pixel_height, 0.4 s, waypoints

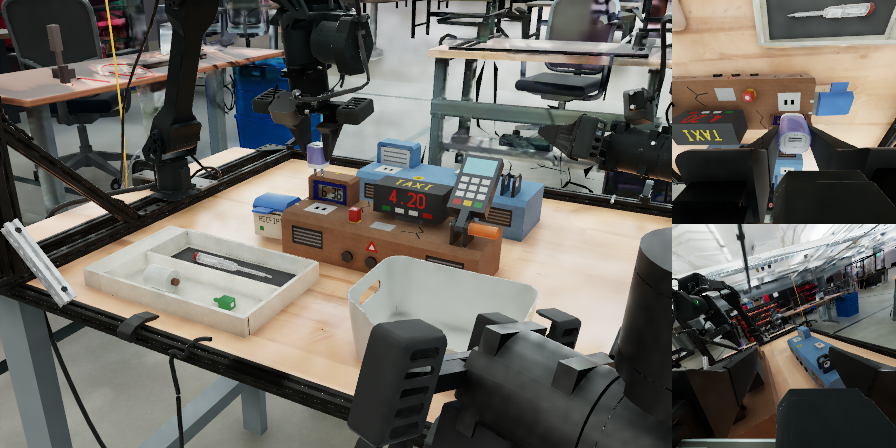R 319 229 870, -67 0 74, 71 32 63, 80. L -29 262 921, 9 98 15, -86 0 50, 30. Camera 426, 0 38 92, 100 1 0

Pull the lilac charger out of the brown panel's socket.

R561138197 L329110224483488486470
